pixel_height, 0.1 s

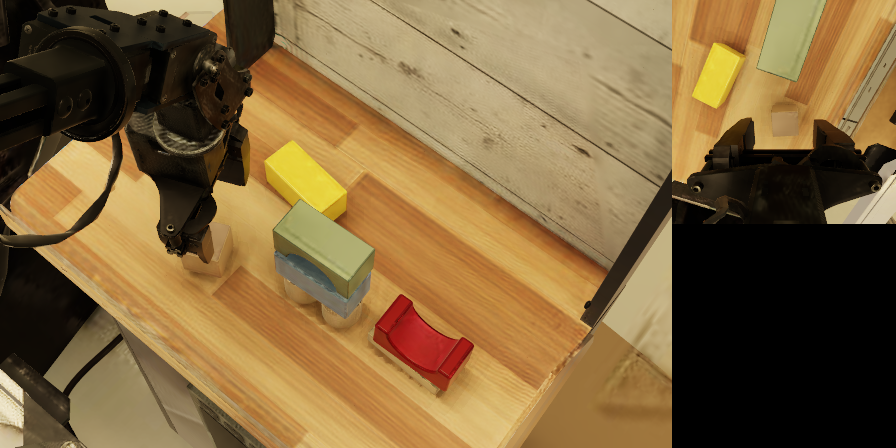R -81 536 294, 0 100 -1, -31 -1 -95, 51. Camera 615, 0 89 46, 100 0 0

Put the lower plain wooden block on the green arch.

R203210071500495501501
